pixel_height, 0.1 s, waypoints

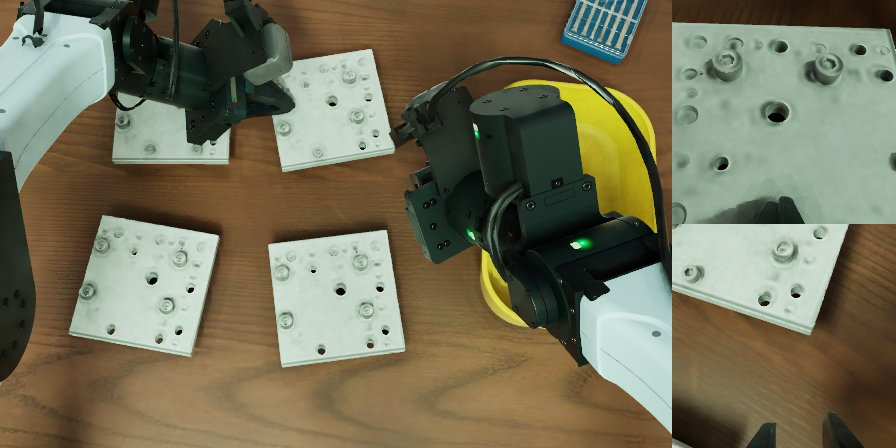R 95 614 240, -33 79 51, 87 4 49, 16. L -43 664 336, 79 61 6, 12 -6 -99, 0. Camera 712, 2 95 30, 100 -2 0

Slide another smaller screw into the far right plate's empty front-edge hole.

R470158133502499497499 L276115034498499505500
